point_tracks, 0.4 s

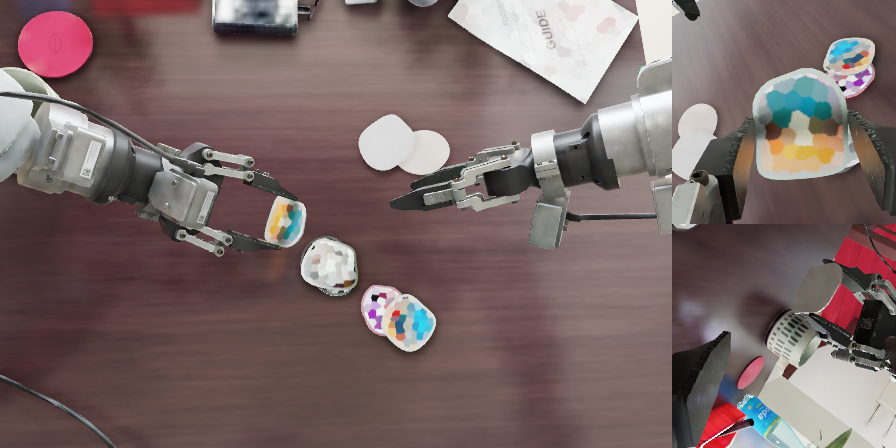R 70 -29 728, -91 19 38, -32 26 -91, 77. L -56 -3 757, 78 26 56, -32 95 2, 47. Camera 872, 8 -24 -97
0: (532.9, 167.0, 0.683)
1: (419.4, 183.2, 0.772)
2: (395.3, 205.8, 0.684)
10: (171.9, 186.7, 0.690)
11: (269.4, 252.5, 0.758)
12: (291.1, 189.2, 0.757)

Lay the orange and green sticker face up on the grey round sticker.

0: (559.7, 170.5, 0.674)
1: (465.1, 188.1, 0.785)
2: (426.9, 226.2, 0.709)
10: (225.1, 197.0, 0.695)
11: (291.3, 261.6, 0.784)
12: (316.2, 213.0, 0.786)
